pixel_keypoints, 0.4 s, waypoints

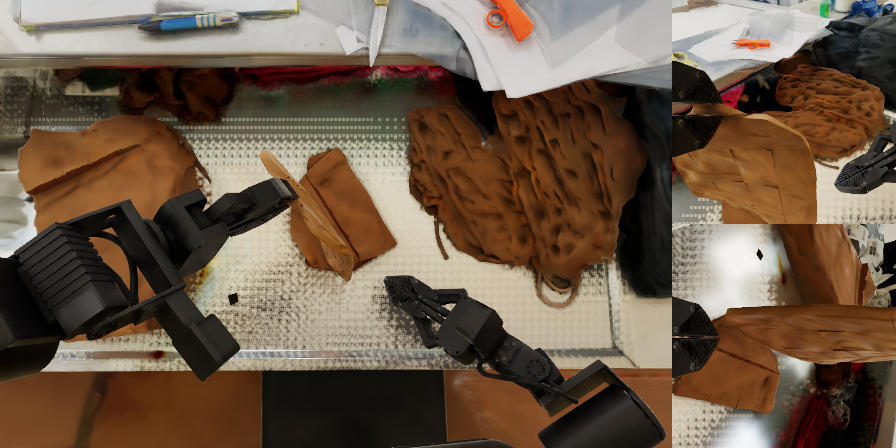R 89 96 834, -68 -40 61, 59 -79 15, 0. L -63 -33 628, 62 -33 71, -51 51 69, 9. Camera 962, 0 -18 -98

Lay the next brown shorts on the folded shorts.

R620651500 L406489579473450564481437576
